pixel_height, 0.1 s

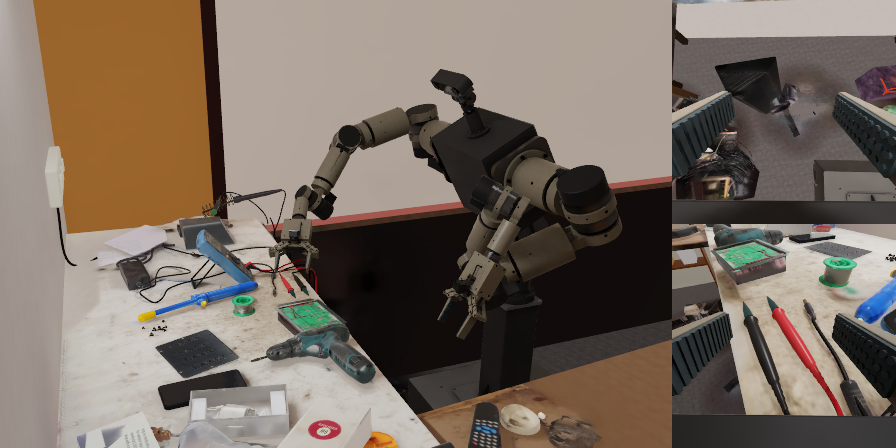R -123 746 1672, -7 42 -90, -100 1 8, 76. L 258 739 1328, -48 85 -21, -35 3 94, 76. Camera 788, 0 34 94, 100 0 0

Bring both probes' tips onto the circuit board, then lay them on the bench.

R291275030498497500500
